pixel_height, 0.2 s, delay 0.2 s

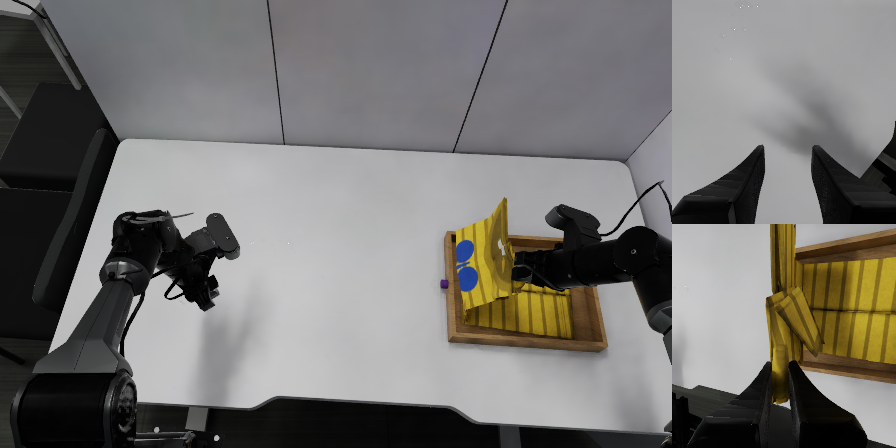R 307 752 333, -38 88 28, 91 41 -7, 12. L -220 812 340, 14 99 8, 51 -1 -86, 38. Camera 960, 0 87 49, 100 0 0

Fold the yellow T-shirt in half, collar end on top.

R557285186505497499488 L207283147500500500501
